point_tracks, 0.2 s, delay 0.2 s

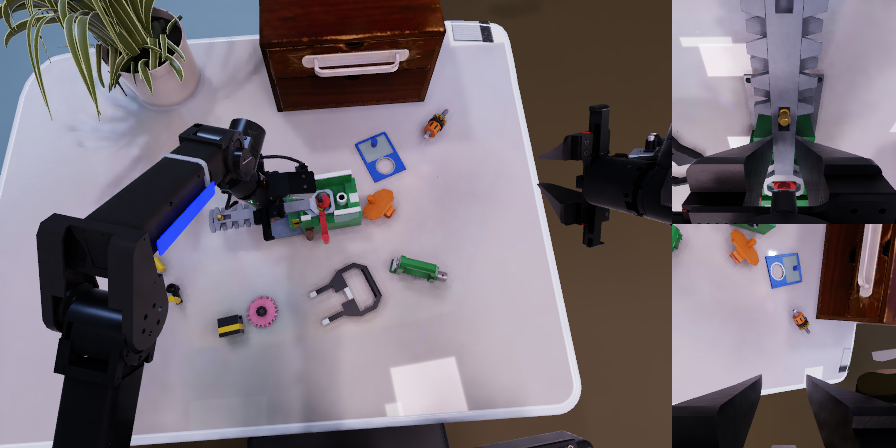R 292 -73 506, -22 -27 94, -16 -94 -31, 39. L -113 -34 738, 29 24 93, -16 -94 30, 22. Camera 759, -2 -30 -95
0: (629.8, 186.7, 0.394)
1: (545.2, 191.7, 0.516)
2: (546.0, 150.4, 0.497)
10: (250.4, 187.5, 0.626)
11: (279.1, 197.8, 0.744)
12: (281.5, 217.0, 0.731)

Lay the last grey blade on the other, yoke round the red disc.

0: (629.5, 185.4, 0.396)
1: (545.0, 190.2, 0.517)
2: (545.8, 149.7, 0.499)
10: (249.9, 187.6, 0.626)
11: (277.9, 194.7, 0.746)
12: (281.1, 221.0, 0.728)
